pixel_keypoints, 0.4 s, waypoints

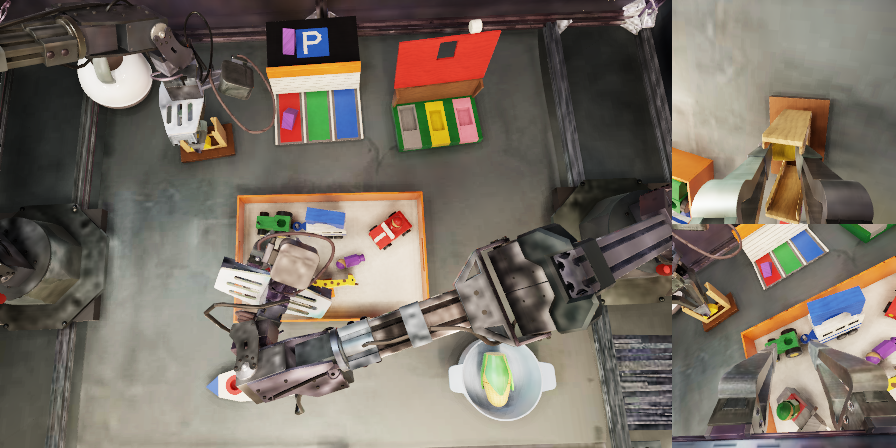R -77 25 637, 5 -68 73, 92 31 23, 33. L -236 -148 739, 5 45 89, -15 -88 46, 19. Camera 725, -2 -22 -98

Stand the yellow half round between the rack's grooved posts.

R435624500430516499466534501 L339289502367357498367375505
